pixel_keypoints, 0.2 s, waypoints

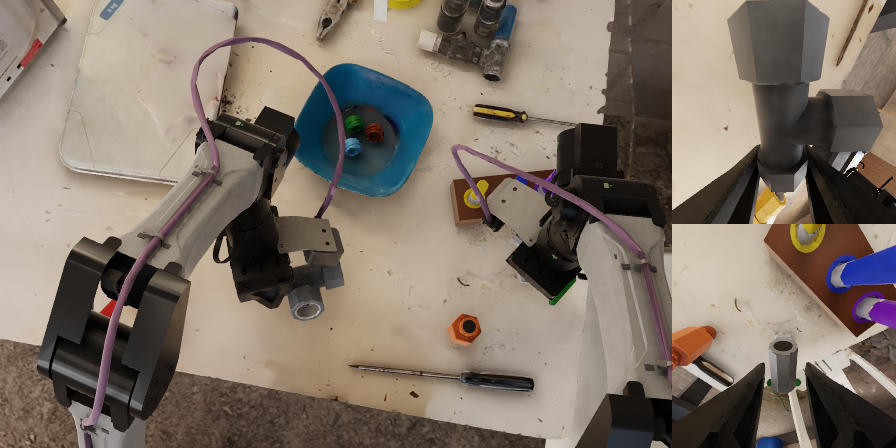R 251 46 926, 1 24 97, 69 -70 17, 41. L -83 77 944, 11 65 76, 21 73 -65, 40. Camera 990, 0 -24 -97

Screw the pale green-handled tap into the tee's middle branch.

R743510451708556461718537453 L415500500435601514433583487
